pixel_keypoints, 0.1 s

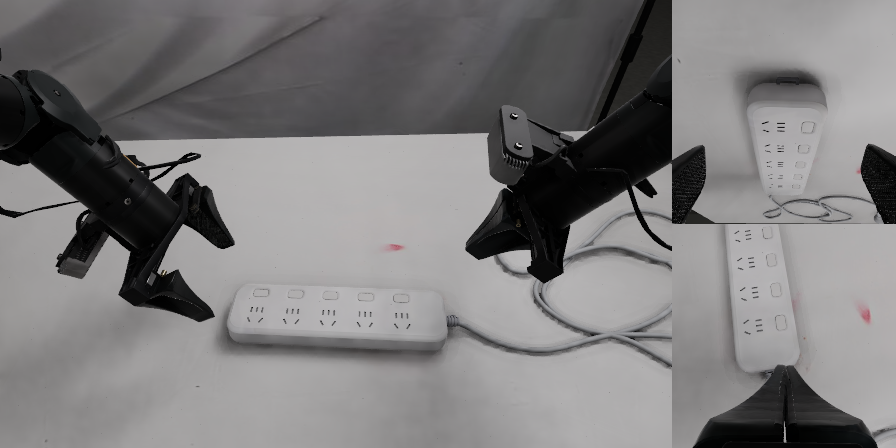R 147 22 473, -55 53 65, 22 -65 72, 0. L -138 51 504, 53 64 56, 4 -68 73, 99. Camera 465, -2 -73 -68

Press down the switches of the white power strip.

R746424500642537502642517501 L288460500387511503360638496
